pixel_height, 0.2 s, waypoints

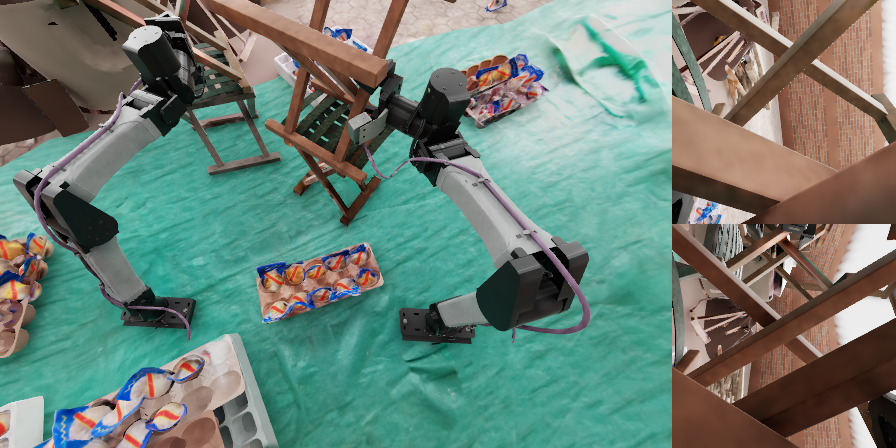R 28 359 446, -82 -2 57, -4 -99 -11, 89. L -384 362 632, -25 2 97, 10 -99 4, 90. Camera 788, -2 92 38, 100 2 0

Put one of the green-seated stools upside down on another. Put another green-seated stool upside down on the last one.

R354092428500500500501 L178040429501500499500
